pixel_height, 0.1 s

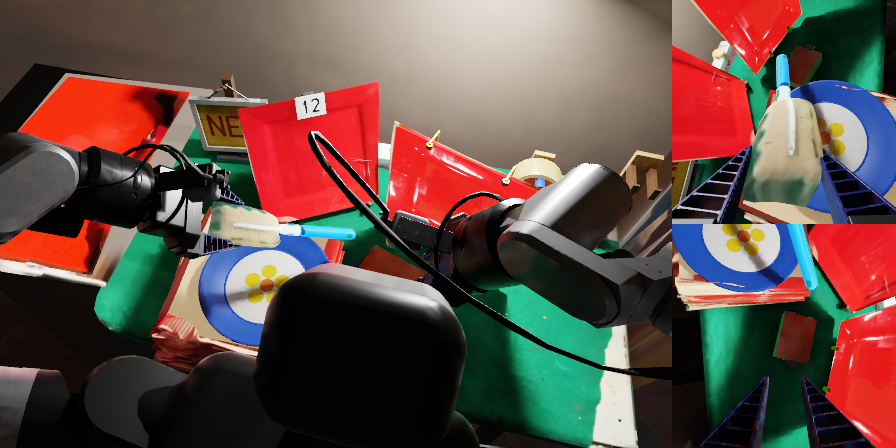R 124 638 356, -36 87 35, 32 -24 92, 34. L -147 626 428, 70 68 21, 2 27 -96, 64. Camera 843, 0 83 56, 100 0 0

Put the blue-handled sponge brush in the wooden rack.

R423269205500500500499 L260224225500511504460
